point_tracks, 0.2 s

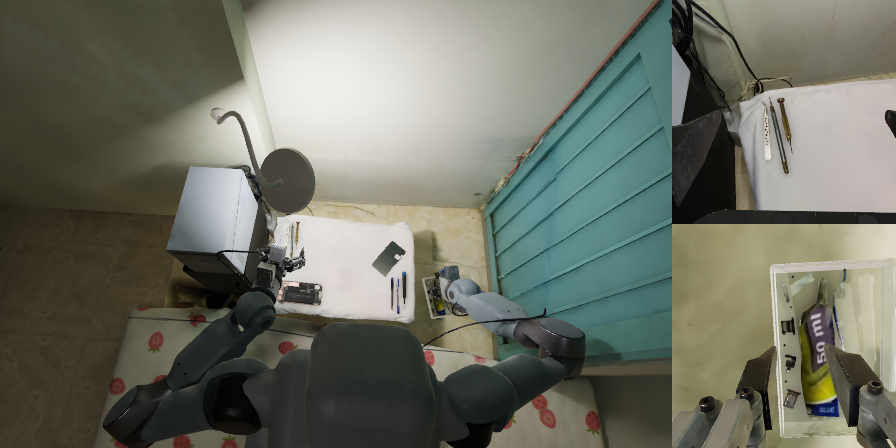R 401 265 1520, -4 15 99, 99 -13 6, 33. L -152 61 1189, 16 -54 83, 98 21 -5, 101. Camera 1596, 1 -38 -92
0: (446.2, 291.1, 1.401)
1: (429.9, 291.3, 1.518)
2: (442.8, 289.4, 1.521)
10: (276.3, 267.7, 1.090)
11: (306.3, 247.7, 1.186)
12: (268.7, 239.3, 1.193)

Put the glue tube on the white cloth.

0: (449.3, 296.1, 1.432)
1: (432.7, 296.0, 1.548)
2: (445.6, 294.1, 1.552)
